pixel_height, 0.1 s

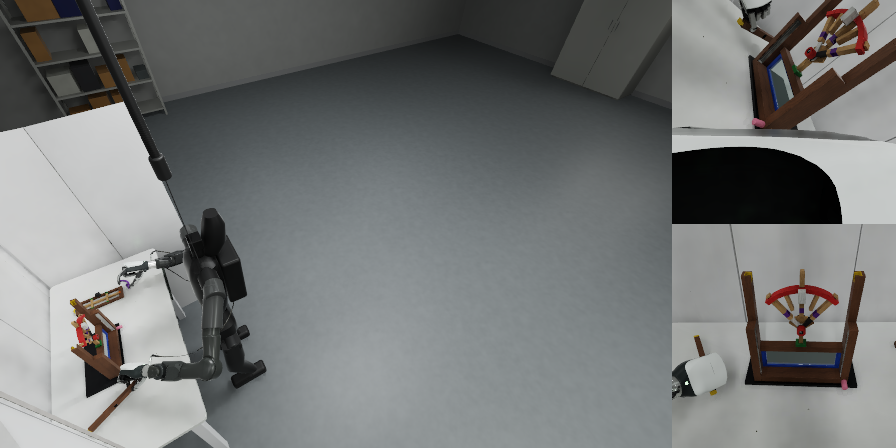R -1160 1528 1023, -2 26 -96, -67 -72 -18, 43, tips -61 120 175, -55 186 167, -41 122 106, -58 127 97, -85 124 93. L -960 1634 522, -34 72 -61, -86 2 51, 17, tips -6 133 183, -6 171 179, 5 124 115, 24 130 113, 45 130 116. Camera 1692, 0 72 70, 100 0 0

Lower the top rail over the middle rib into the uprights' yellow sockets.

R125285164500500500507t500500500i500500500 L122382125487515502483t500500500
